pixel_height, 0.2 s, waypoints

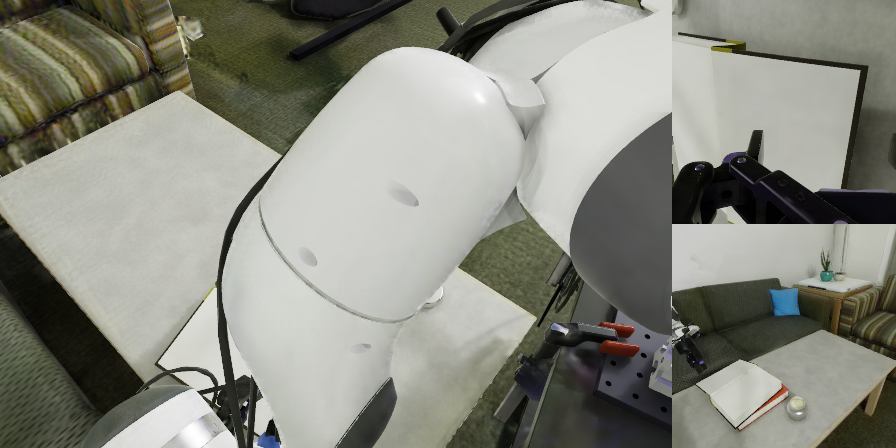R -122 675 240, 29 76 59, -40 65 -64, 89. Camera 771, 0 75 67, 100 0 0

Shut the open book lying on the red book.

R263410070498500501500
